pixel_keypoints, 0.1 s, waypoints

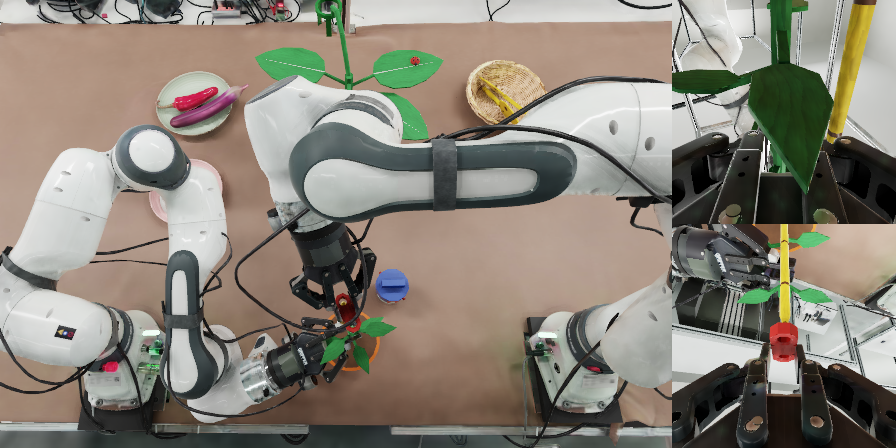R 17 134 648, 28 82 50, 91 -39 13, 24. L 31 205 788, 88 -46 -11, -40 -85 33, 16. Camera 1053, -1 -35 -94

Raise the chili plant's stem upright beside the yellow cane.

R491538505506631509518622504 L462699500513648500519669502
